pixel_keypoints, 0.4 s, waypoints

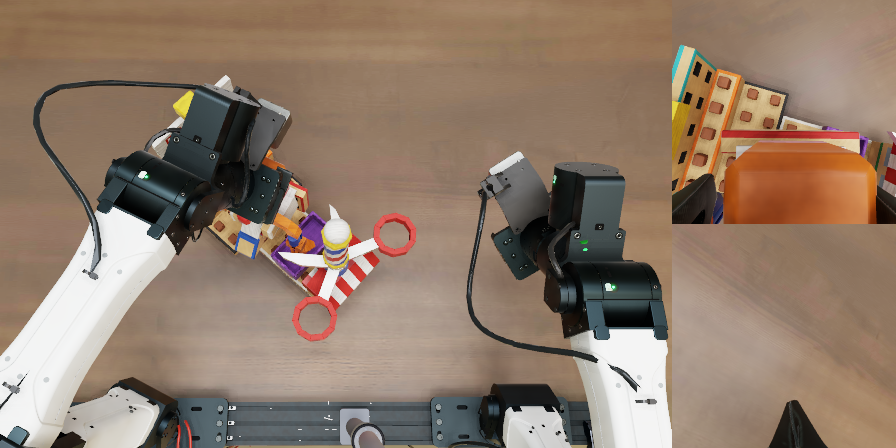R 238 -11 733, 0 -30 95, 84 -53 -16, 0. L -100 -61 733, 23 -15 96, 89 43 -15, 66. Camera 896, 1 -29 -96

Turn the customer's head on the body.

R710528495668499499681487501 L373448453448457460385411461
